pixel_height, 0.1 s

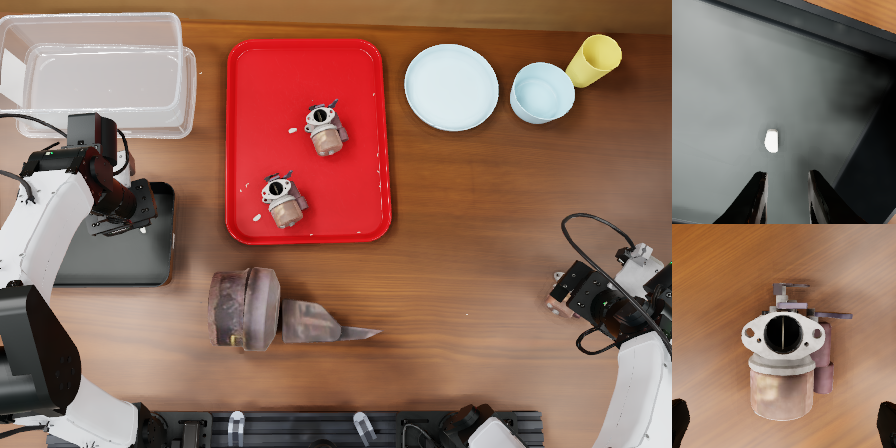R 445 774 60, 19 94 27, 81 1 -58, 92. L -299 823 191, 1 100 -1, 95 0 30, 21. Camera 877, 5 97 22, 100 -5 0

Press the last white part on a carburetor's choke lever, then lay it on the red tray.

R587297098500500500501 L137221048500501500500
